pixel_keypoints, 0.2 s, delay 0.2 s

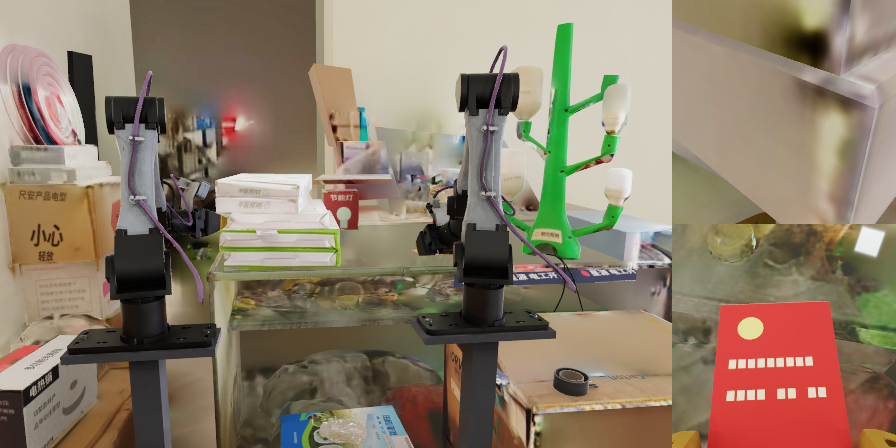R 235 63 1189, -28 41 87, 95 -2 32, 45. L -273 -8 1169, 77 -4 63, 63 11 -77, 0. Camera 315, 0 -98 -18

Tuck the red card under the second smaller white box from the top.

R644445414605480427627478424 L338498500389496500385495500
